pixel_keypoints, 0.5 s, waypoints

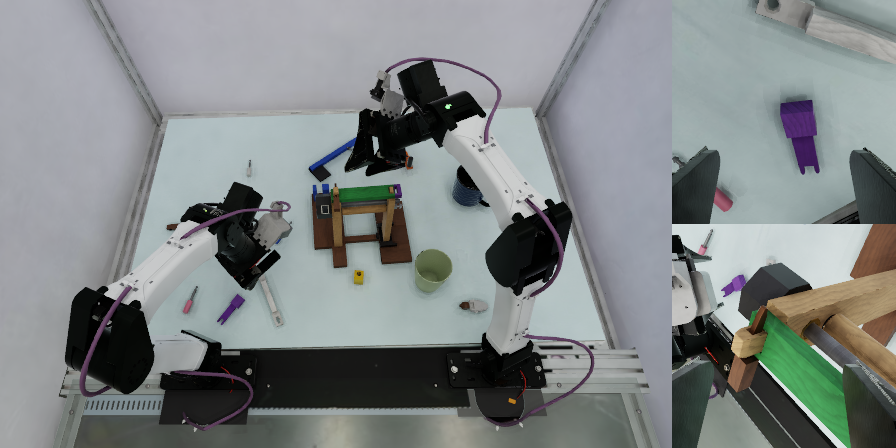R 49 -119 875, -72 17 67, 69 3 73, 59. L -205 110 951, 14 35 93, 68 65 -35, 60. Camera 961, -3 -50 -87

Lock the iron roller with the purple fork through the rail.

R572389500510410497537417502 L380570516405619506383591503
